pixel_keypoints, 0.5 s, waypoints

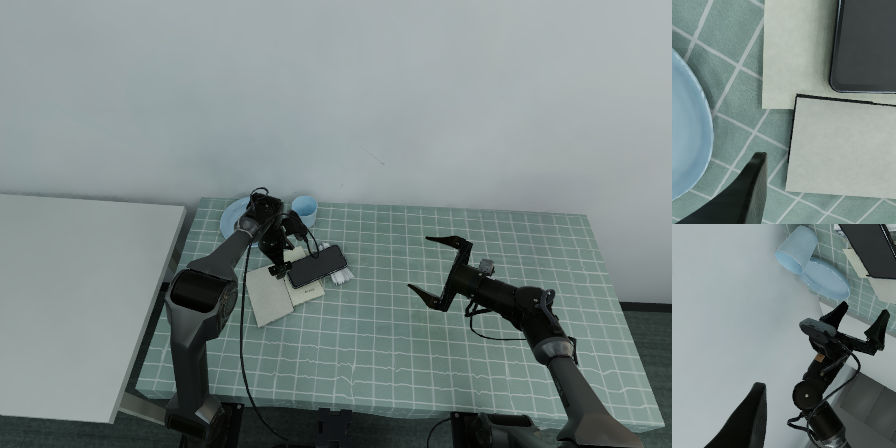R 183 83 793, -71 -28 65, -36 93 1, 99. L -162 91 987, -6 58 81, 44 75 -50, 98. Camera 964, 3 -56 -83

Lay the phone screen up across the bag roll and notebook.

R641592500597517500577600500 L428513493441581493425522496
